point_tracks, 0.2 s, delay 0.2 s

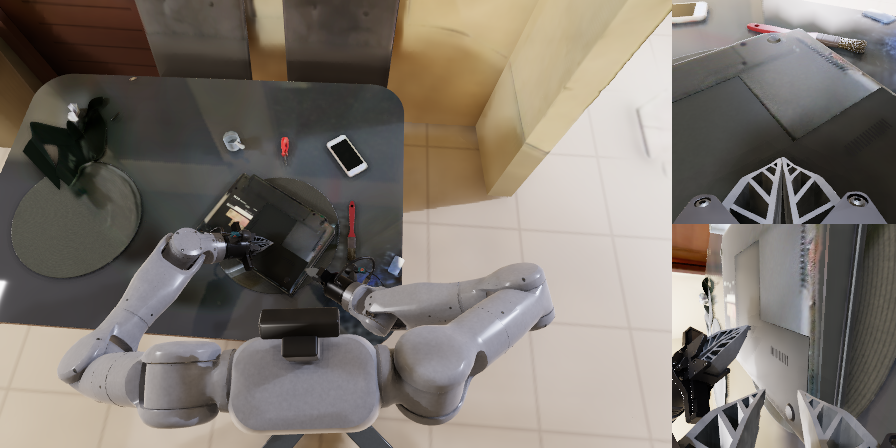R -71 132 1156, -72 -28 63, 41 55 73, 19. L -191 59 1214, 73 -4 68, 38 85 -35, 0. Camera 1188, 0 -39 -92
0: (342.1, 289.7, 1.081)
1: (306.3, 269.4, 1.142)
2: (312.8, 276.1, 1.170)
10: (230.8, 248.1, 1.133)
11: (269.9, 247.7, 1.211)
12: (267.6, 241.6, 1.218)

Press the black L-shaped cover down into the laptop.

0: (348.3, 292.1, 1.060)
1: (307.9, 267.6, 1.107)
2: (321.3, 281.5, 1.164)
10: (220.6, 248.1, 1.104)
11: (263.6, 254.3, 1.175)
12: (256.8, 235.5, 1.197)
